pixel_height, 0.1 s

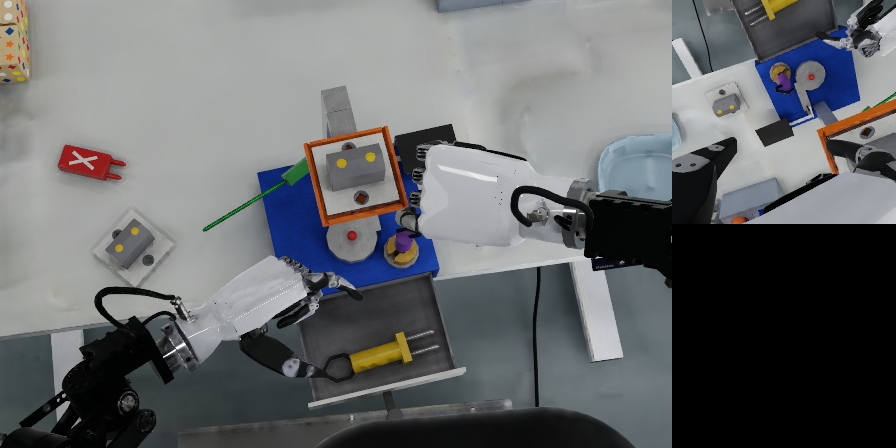R 105 869 266, -13 98 14, -98 -15 14, 63, tips -14 104 193, -14 190 200, -26 128 150, -48 134 144, -69 139 137. L 4 1050 191, 90 23 -37, 42 -23 88, 83, tips 56 104 193, 57 206 200, 60 136 146, 80 139 136, 101 145 128. Camera 1181, 0 96 29, 100 0 0

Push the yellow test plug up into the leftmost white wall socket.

R461219307494506504506i500499500 L340331131504505505503i500499500
